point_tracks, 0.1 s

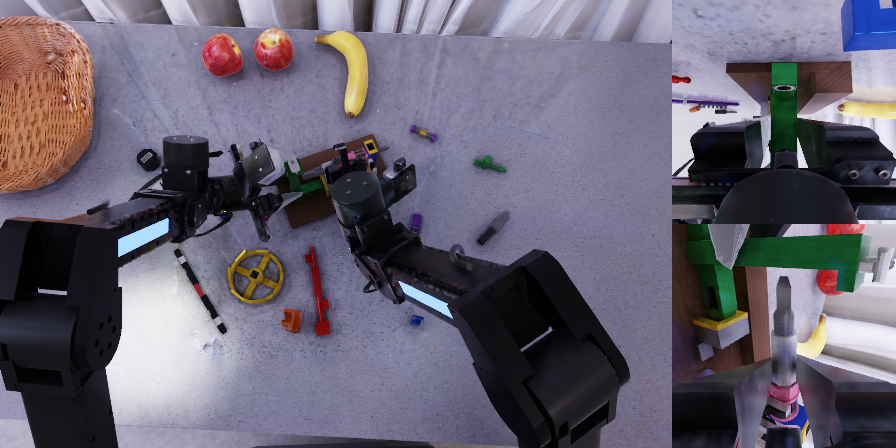R 5 -94 756, -20 -63 75, -18 -73 -66, 18. L -74 -60 777, 82 -14 56, -36 -88 30, 26. Camera 766, 0 -34 -94
0: (356.5, 210.7, 0.666)
1: (341.0, 175.4, 0.768)
2: (337.0, 156.4, 0.743)
10: (223.5, 195.2, 0.709)
11: (287.4, 176.0, 0.784)
12: (296.5, 199.7, 0.770)

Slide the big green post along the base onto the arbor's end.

0: (356.5, 210.9, 0.666)
1: (340.2, 171.8, 0.763)
2: (337.8, 160.3, 0.748)
10: (228.2, 194.5, 0.711)
11: (292.4, 178.7, 0.784)
12: (299.0, 195.2, 0.774)
